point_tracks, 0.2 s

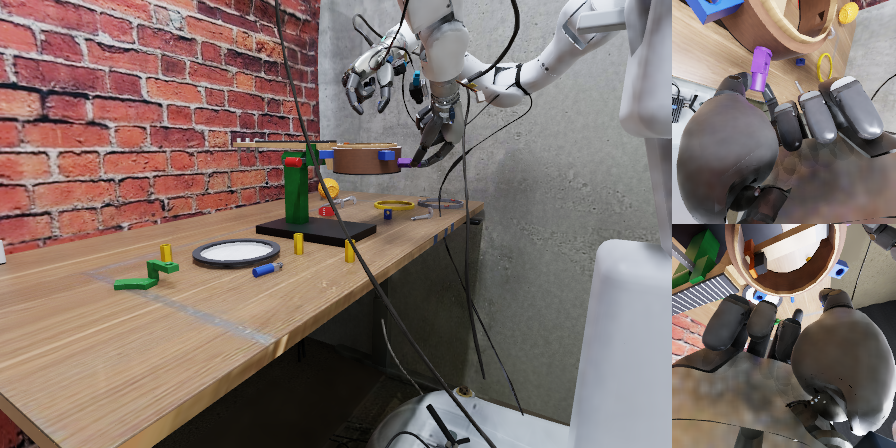R 76 -253 839, 11 99 -3, 99 -11 10, 32, tips -66 -142 229, -62 -182 228, -30 -140 134, -6 -137 139, 10 -146 127. L 177 -130 831, -61 60 52, 57 -12 81, 15, tips -56 158 215, -55 182 216, -28 153 120, -7 157 116, 12 161 110. Camera 242, 0 -98 -22
0: (364.0, 56.5, 0.843)
1: (358.7, 110.4, 0.836)
2: (381.6, 108.7, 0.841)
3: (-0.066, -0.142, 0.229)
4: (-0.062, -0.182, 0.228)
5: (-0.030, -0.140, 0.134)
6: (-0.006, -0.137, 0.139)
7: (0.010, -0.146, 0.127)
10: (459.1, 124.2, 0.769)
11: (419.7, 164.6, 0.845)
12: (413.3, 164.4, 0.817)
13: (-0.056, 0.158, 0.215)
14: (-0.055, 0.182, 0.216)
15: (-0.028, 0.153, 0.120)
16: (-0.007, 0.157, 0.116)
17: (0.012, 0.161, 0.110)

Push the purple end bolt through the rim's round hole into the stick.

0: (364.0, 56.6, 0.843)
1: (358.2, 110.6, 0.836)
2: (382.1, 108.7, 0.842)
3: (-0.066, -0.143, 0.229)
4: (-0.061, -0.181, 0.228)
10: (457.5, 123.9, 0.765)
11: (419.2, 165.2, 0.841)
12: (415.3, 165.8, 0.825)
